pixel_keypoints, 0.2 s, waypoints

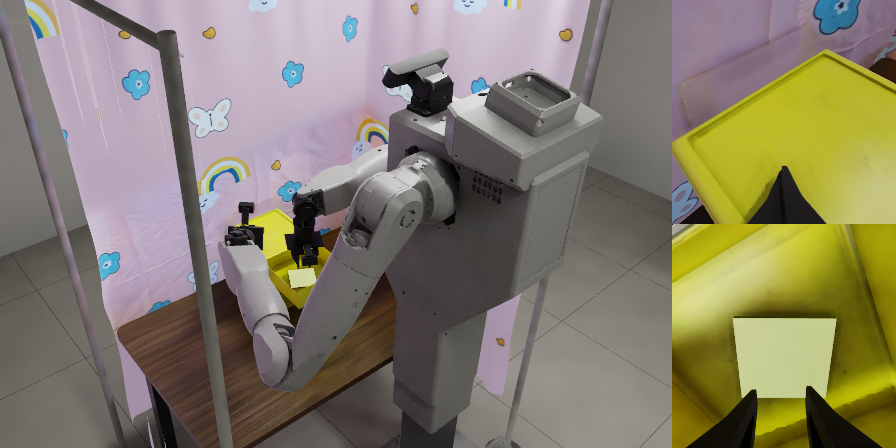R -93 115 1905, -3 80 59, -98 9 -18, 30. L -253 28 1990, 9 -15 98, 100 6 -8, 0. Camera 1379, 0 -83 -56

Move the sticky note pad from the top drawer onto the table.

R468514504483561506452566502 L408524500420514500413513500
